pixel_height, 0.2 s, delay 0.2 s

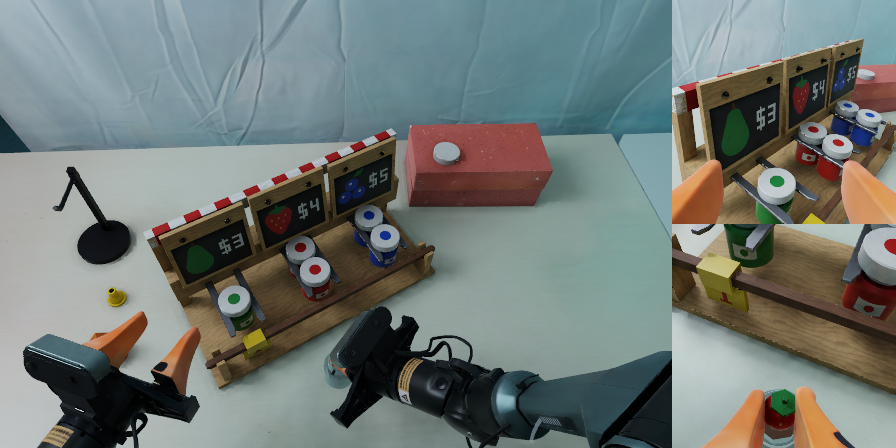R 9 666 267, -62 62 48, 61 0 79, 18. L -192 522 238, 35 18 92, 94 -10 -34, 64. Camera 746, 0 80 60, 100 0 0

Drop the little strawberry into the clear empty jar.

R342355079500500500513 L164331223500500500501
